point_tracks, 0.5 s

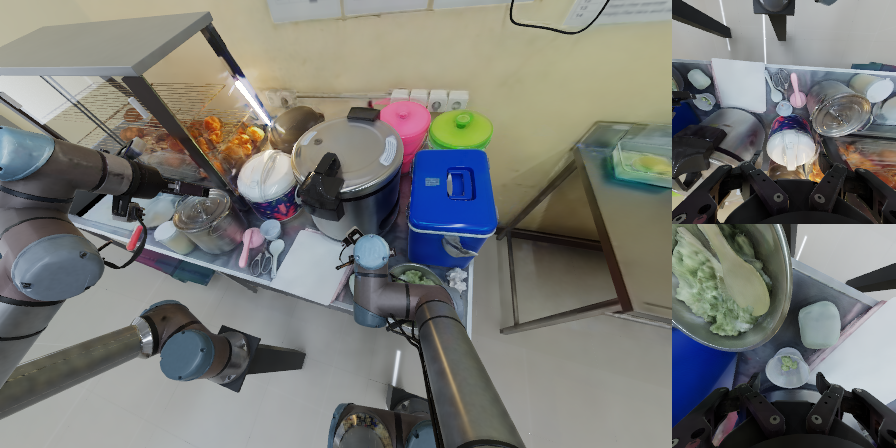R 125 114 778, 16 18 97, -97 19 13, 87. L -383 -88 611, 25 3 97, -96 -15 25, 88. Camera 847, -14 -52 -84
0: (372.0, 255.7, 0.661)
1: (387.8, 254.4, 0.771)
2: (357.0, 259.8, 0.785)
10: (147.5, 182.2, 0.495)
11: (178.9, 189.2, 0.625)
12: (210.6, 193.8, 0.598)

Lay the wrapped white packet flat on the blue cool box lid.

0: (371.4, 256.8, 0.649)
1: (387.9, 254.9, 0.759)
2: (356.5, 260.4, 0.773)
